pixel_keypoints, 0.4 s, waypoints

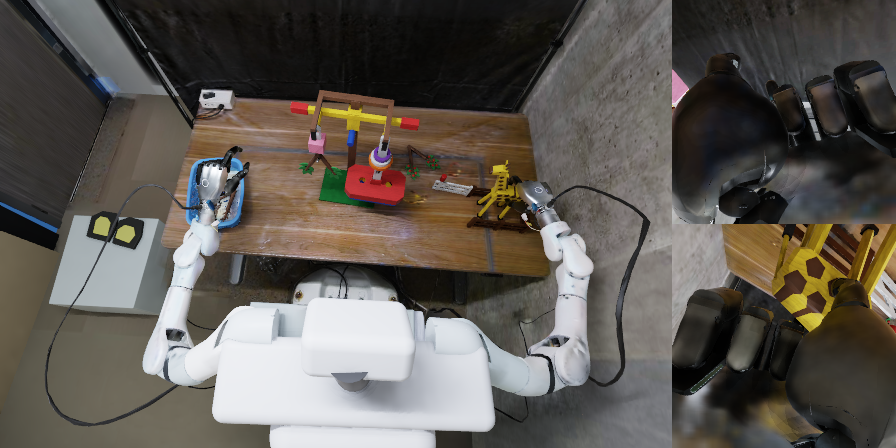R 606 -107 1198, -3 -8 100, -16 98 7, 42, tips -30 -135 241, -29 -190 242, -7 -144 142, 13 -145 137, 32 -150 128. L -282 -200 1042, 52 -66 54, -29 -73 -62, 37, tips -35 145 233, -35 192 233, -12 152 144, 5 158 133, 24 163 123. Camera 1254, 0 -36 -93

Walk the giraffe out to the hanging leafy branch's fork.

R644455502629451503628459500t500500500i500500500 L380436500402387497413415503t500500500i500499500
